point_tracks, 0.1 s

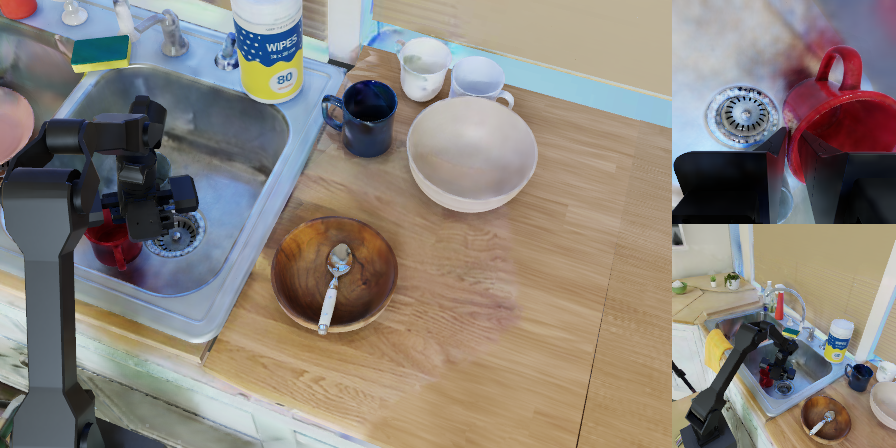R -334 -3 1140, -24 50 83, -92 16 -36, 7. Camera 898, 0 -50 -86
0: (136.6, 183.1, 1.040)
1: (145.1, 221.0, 1.145)
2: (128.5, 223.5, 1.135)

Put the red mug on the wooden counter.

0: (149.3, 173.9, 0.984)
1: (155.4, 215.6, 1.087)
2: (142.4, 216.5, 1.081)
